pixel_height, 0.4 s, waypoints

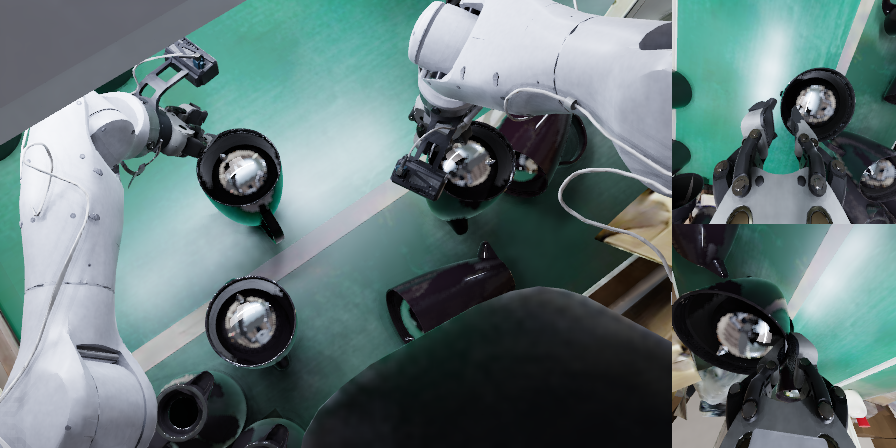R 149 837 379, 4 100 -3, -88 5 48, 3. L -196 821 386, 35 86 36, 77 -5 -63, 17. Camera 1045, 0 96 29, 100 0 0

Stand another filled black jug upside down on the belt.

R436143210501500500497 L204135224500500501501
